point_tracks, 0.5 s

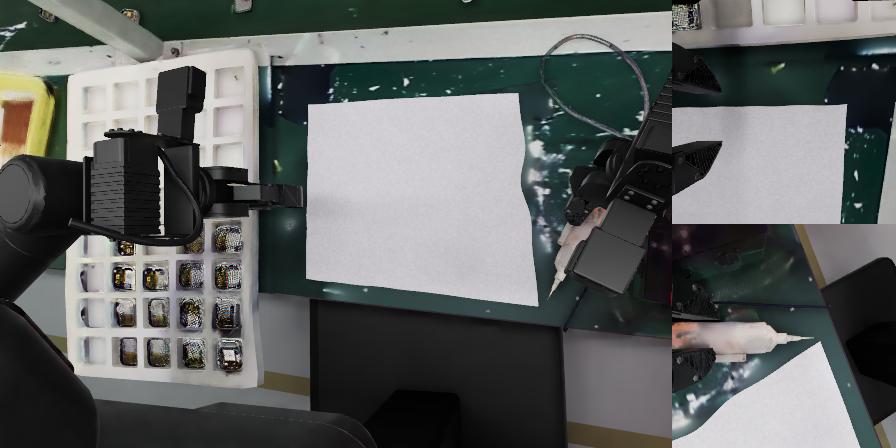R 302 -3 633, 19 31 93, -84 -44 31, 27. L -72 -33 693, 49 0 87, 87 -3 -49, 47. Camera 717, -32 -8 -95
0: (620.5, 184.0, 0.521)
1: (608.6, 230.5, 0.626)
2: (569.9, 213.3, 0.640)
10: (218.4, 194.3, 0.589)
11: (302.7, 197.6, 0.677)
12: (260.7, 200.3, 0.710)

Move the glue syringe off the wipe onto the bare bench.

0: (619.0, 182.1, 0.525)
1: (617.6, 232.1, 0.626)
2: (560.5, 208.3, 0.648)
10: (218.3, 194.2, 0.589)
11: (302.5, 197.6, 0.677)
12: (260.8, 200.2, 0.710)
